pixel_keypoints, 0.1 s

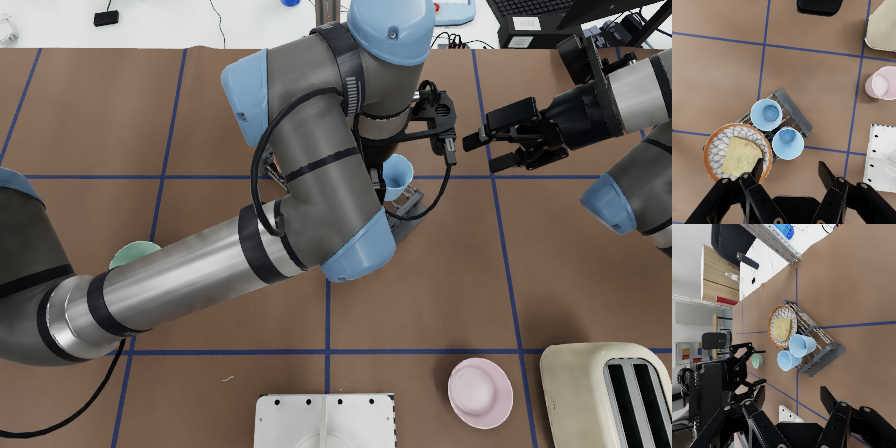R 214 -102 557, -71 24 66, 70 25 67, 87. L 46 -73 607, -1 35 94, 9 93 -35, 88. Camera 791, 1 -35 -94

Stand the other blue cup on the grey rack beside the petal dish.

R728350500622378497656419503 L537357452534469460526380462
